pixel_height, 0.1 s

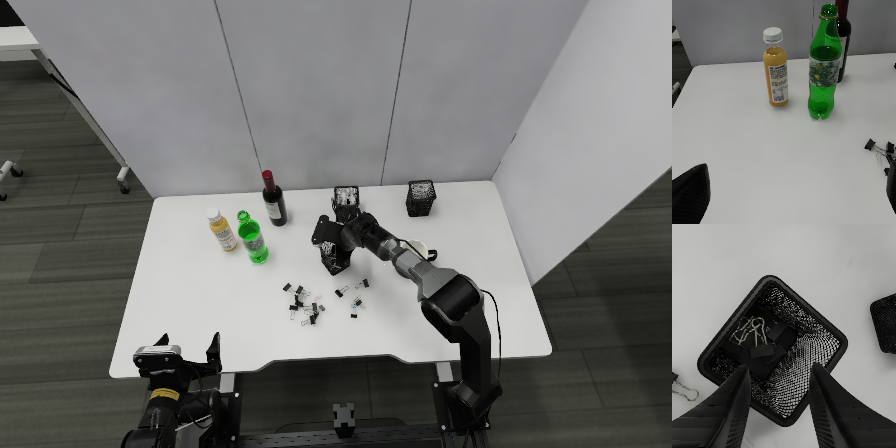R -12 906 492, -25 92 30, 30 -22 93, 33. L -320 771 199, -4 46 88, 100 4 3, 99. Camera 1040, -2 85 53, 100 2 0

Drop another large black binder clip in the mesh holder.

R354253132492481497500 L191340269500500500500
